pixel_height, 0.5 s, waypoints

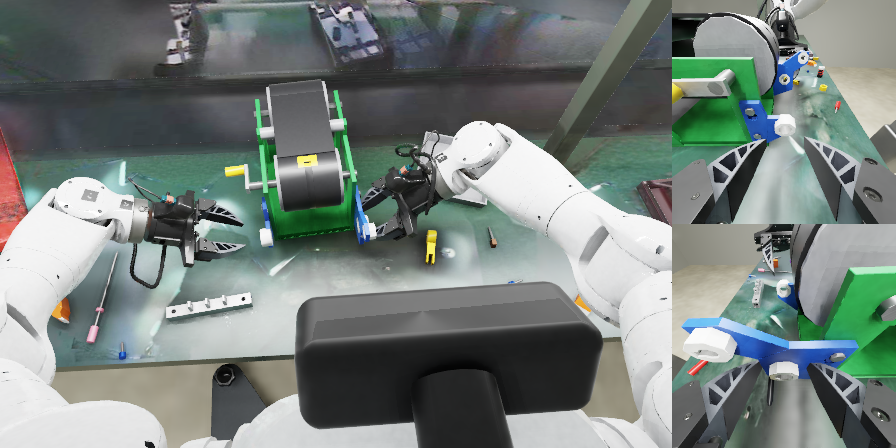R 63 783 457, -76 63 -15, -16 4 99, 55. L -184 765 420, 85 50 13, 15 -1 -99, 56. Camera 872, 0 87 50, 100 0 0

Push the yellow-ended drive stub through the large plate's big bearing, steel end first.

R387212115500500500501 L238235107500500500501
